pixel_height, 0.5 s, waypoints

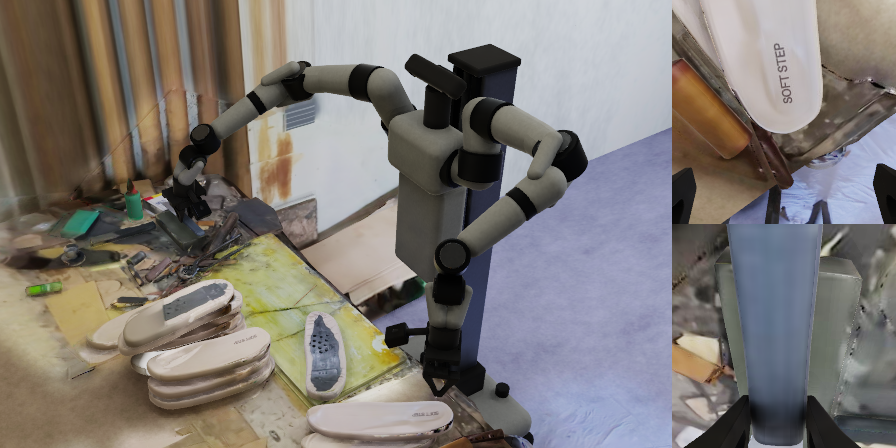R -409 1185 1768, -10 99 14, -79 1 -61, 26. L 200 1097 1088, -1 100 0, 14 0 99, 89. Base. Camera 1250, 0 56 83, 100 0 0

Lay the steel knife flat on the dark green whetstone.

R185224040500500500474 L444388117500488498500 B500500499
